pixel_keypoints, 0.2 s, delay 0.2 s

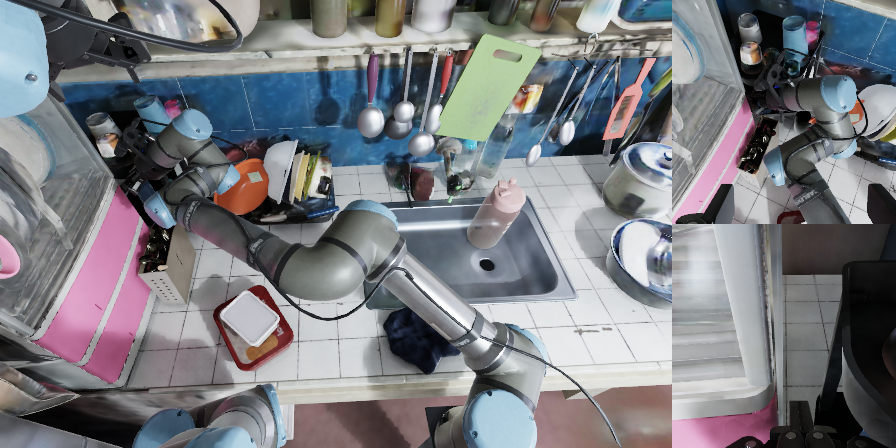R -559 -95 933, -80 41 44, -4 -77 63, 0. L -316 -184 471, -25 13 96, 88 -37 28, 88. Camera 934, -2 -63 -77

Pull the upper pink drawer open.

R316414495290450498291444492 L218205500306279500220311500
